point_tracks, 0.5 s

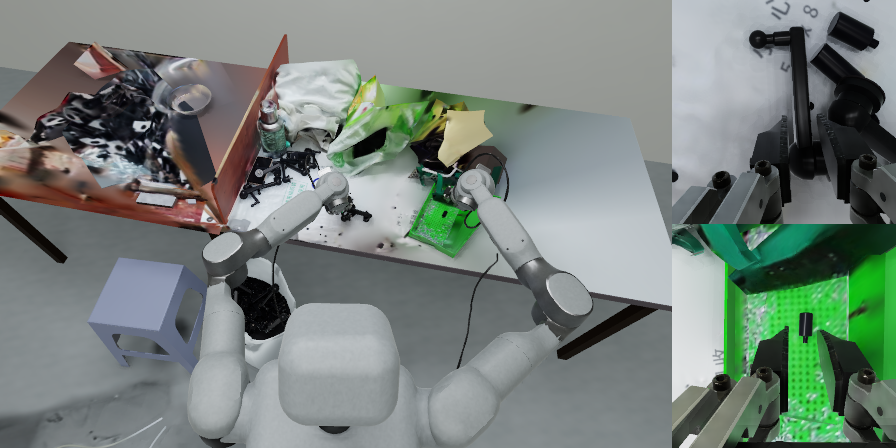R 390 -71 1344, 7 12 99, 86 50 -13, 21. L 20 -43 1412, 11 22 97, 93 -36 -2, 17. Camera 1173, 2 -56 -83
0: (459.6, 196.2, 1.226)
1: (445.9, 200.0, 1.347)
2: (456.7, 205.9, 1.342)
10: (338.0, 202.9, 1.296)
11: (346.4, 210.1, 1.412)
12: (336.6, 213.9, 1.412)

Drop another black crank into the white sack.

0: (459.5, 196.2, 1.226)
1: (445.8, 200.1, 1.347)
2: (456.6, 206.0, 1.342)
10: (338.1, 203.1, 1.303)
11: (345.6, 210.6, 1.419)
12: (337.8, 213.6, 1.420)
